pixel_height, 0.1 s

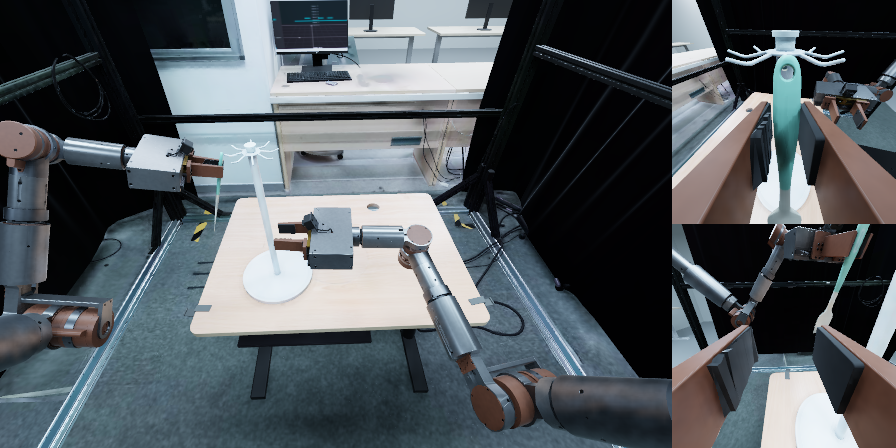R -113 414 444, -100 -1 0, 0 0 100, 41. L -256 313 549, 92 29 25, 26 0 -97, 18. Base. Camera 696, 0 65 76, 100 1 0

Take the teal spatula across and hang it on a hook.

R283236283500500500499 L217168383500500500482 B500500500
